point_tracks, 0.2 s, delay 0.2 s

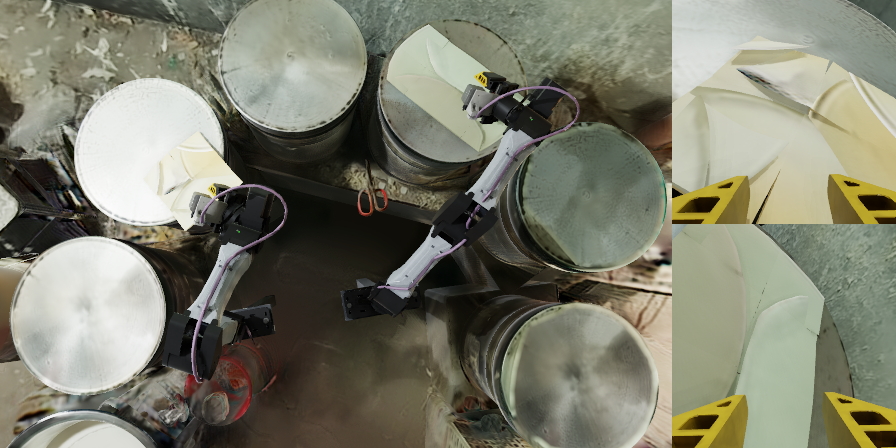R 337 -333 1169, -52 -64 57, 28 -75 -60, 39. L -308 -61 1173, -73 -44 53, 39 -90 -21, 39. Camera 2111, 2 -7 -100
0: (510.7, 112.1, 1.101)
1: (469.6, 98.0, 1.187)
2: (480.6, 75.5, 1.151)
10: (240.2, 220.2, 1.110)
11: (213.6, 187.8, 1.167)
12: (205.5, 209.9, 1.179)

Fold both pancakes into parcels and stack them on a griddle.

0: (505.2, 120.0, 1.099)
1: (465.4, 101.4, 1.180)
2: (481.0, 80.1, 1.148)
10: (233.3, 224.4, 1.090)
11: (210.1, 191.3, 1.155)
12: (199.7, 213.3, 1.162)
